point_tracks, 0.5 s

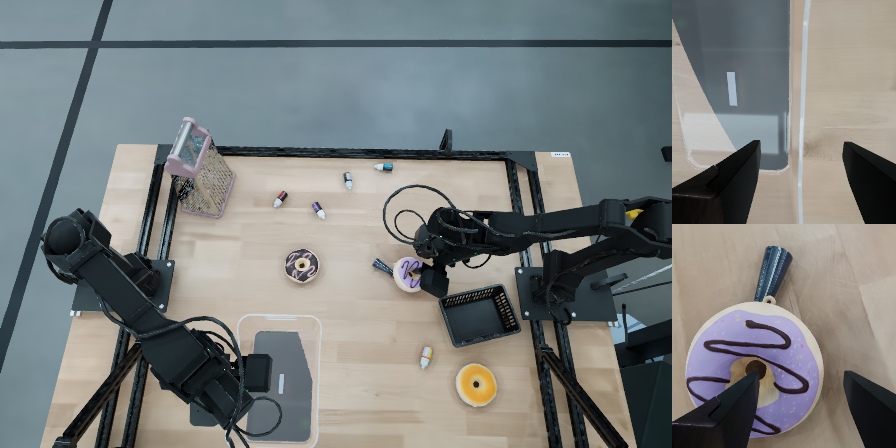R 191 87 1050, -51 30 81, 26 -84 48, 46. L -199 282 847, 7 41 91, -100 0 8, 42. Camera 1034, 0 -41 -91
0: (456.7, 248.4, 0.953)
1: (416.4, 274.6, 1.034)
2: (421.5, 249.3, 1.066)
10: (207.5, 367.8, 0.738)
11: (212.3, 375.2, 0.850)
12: (245.2, 375.9, 0.845)

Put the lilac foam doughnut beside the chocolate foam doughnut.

0: (452.0, 250.5, 0.965)
1: (412.7, 275.5, 1.047)
2: (417.6, 251.8, 1.077)
10: (207.5, 367.8, 0.738)
11: (212.2, 375.2, 0.850)
12: (245.3, 375.9, 0.845)
